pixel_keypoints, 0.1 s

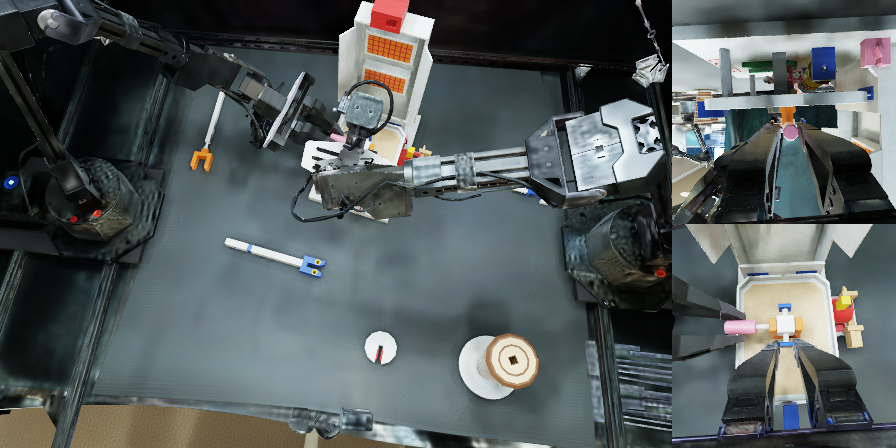R 42 -117 806, 22 -34 91, 95 30 -11, 13. L 1 -153 827, 83 46 33, 34 -87 36, 13. Camera 802, 1 -38 -93

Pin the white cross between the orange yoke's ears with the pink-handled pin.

R510426500519398499529402501 L447319498507368495502381501
